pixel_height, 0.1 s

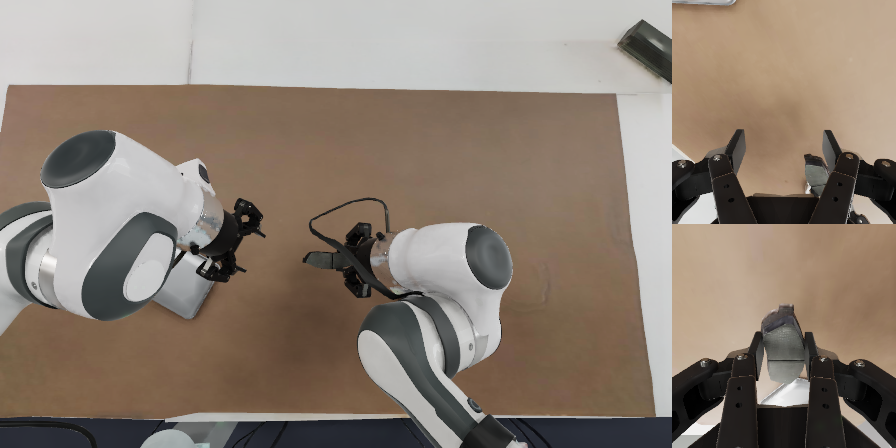R 28 644 12, -43 90 1, -2 1 -100, 35. L -150 598 27, 22 95 -20, 44 9 89, 70. Camera 764, 2 99 13, 100 -2 0

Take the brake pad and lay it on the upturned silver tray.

R321255126500519504465 L266245166502476483499
